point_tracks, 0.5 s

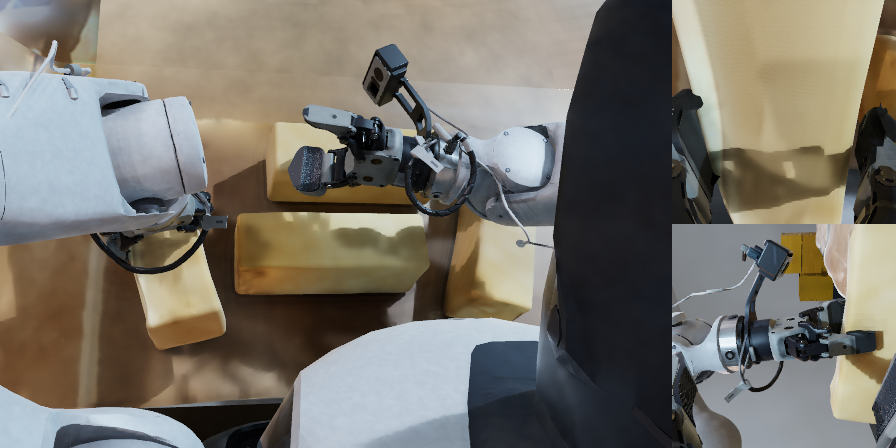R -45 -89 722, -98 -16 -14, -19 40 90, 111. L -195 6 750, -16 23 96, 95 -24 22, 86. Camera 847, 20 -39 -90
0: (401.5, 161.5, 0.739)
1: (304.0, 109.0, 0.664)
2: (287.2, 170.4, 0.781)
10: (152.0, 201.1, 0.634)
11: (209.6, 218.2, 0.761)
12: (115.3, 240.8, 0.738)

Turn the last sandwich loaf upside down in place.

0: (401.4, 161.4, 0.739)
1: (304.1, 108.5, 0.663)
2: (287.0, 170.5, 0.782)
10: (125.7, 131.8, 0.582)
11: (212.8, 148.6, 0.693)
12: (157.6, 170.4, 0.704)
